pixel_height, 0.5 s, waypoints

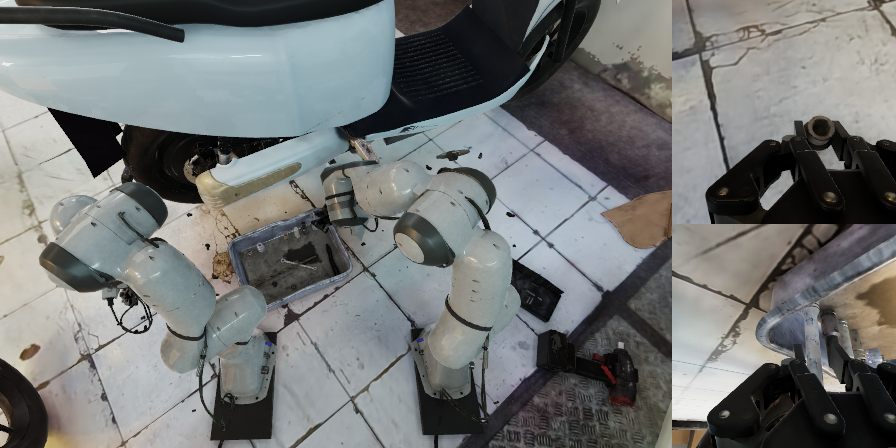R -83 1120 620, -61 75 24, -35 1 -94, 33. L -722 1162 355, -64 75 -17, -27 -1 96, 31. Camera 1208, -1 88 47, 100 1 0

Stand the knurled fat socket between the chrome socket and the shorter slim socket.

R332214125493504495499 L174262053512544484469
